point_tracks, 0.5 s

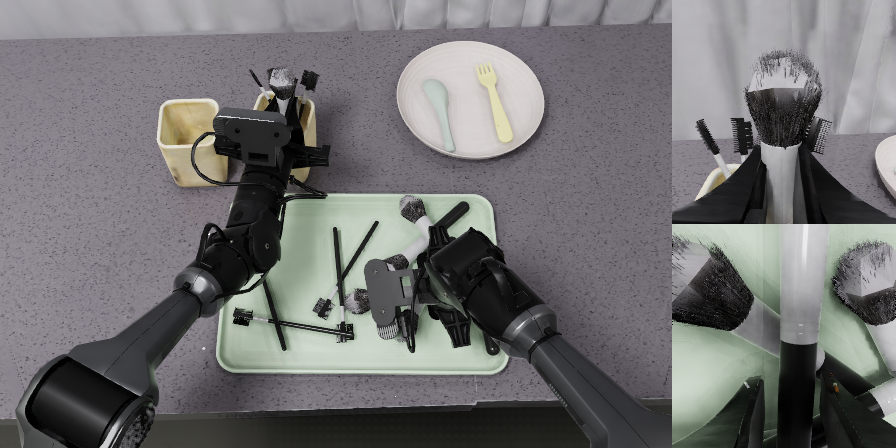R 133 82 883, 7 20 98, -17 -96 21, 29. L -65 -153 897, 16 -84 52, 99 12 -11, 18. Camera 857, -1 -47 -88
0: (449.1, 275.9, 0.766)
1: (444.2, 306.8, 0.878)
2: (436.2, 269.0, 0.888)
10: (266.1, 181.1, 0.835)
11: (300.1, 108.2, 0.895)
12: (271.5, 105.3, 0.899)

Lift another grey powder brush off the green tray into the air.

0: (448.8, 275.8, 0.766)
1: (441.5, 295.3, 0.882)
2: (438.3, 279.9, 0.886)
10: (269.4, 183.8, 0.840)
11: (308.9, 110.9, 0.898)
12: (267.1, 106.9, 0.904)
